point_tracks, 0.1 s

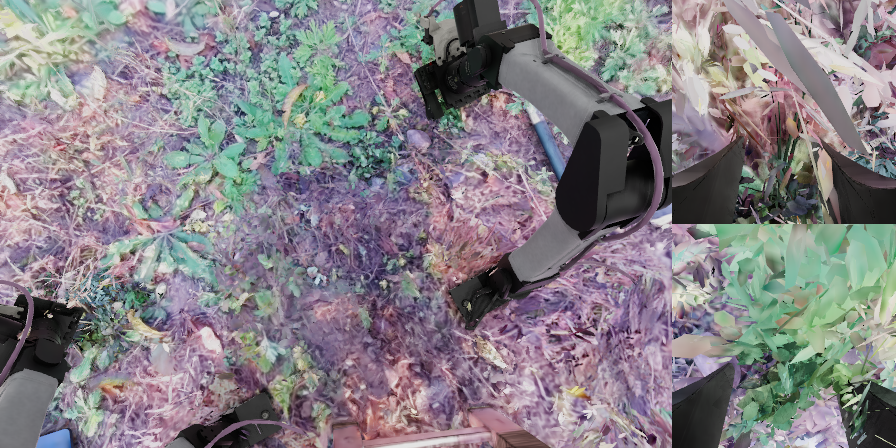R 228 -250 770, -16 -12 98, 88 -46 9, 73. L -541 193 719, -61 -10 79, 36 -92 15, 50. Camera 940, -1 -17 -99
0: (474.4, 92.7, 0.652)
1: (424.9, 115.4, 0.766)
2: (462.7, 96.3, 0.774)
10: (63.7, 343.7, 0.625)
11: (70.8, 304.6, 0.725)
12: (54.0, 338.9, 0.714)

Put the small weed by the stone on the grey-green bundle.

0: (473.8, 94.8, 0.657)
1: (425.4, 117.8, 0.771)
2: (463.5, 98.9, 0.778)
10: (65.3, 343.4, 0.629)
11: (67.9, 314.9, 0.727)
12: (60.6, 329.7, 0.722)
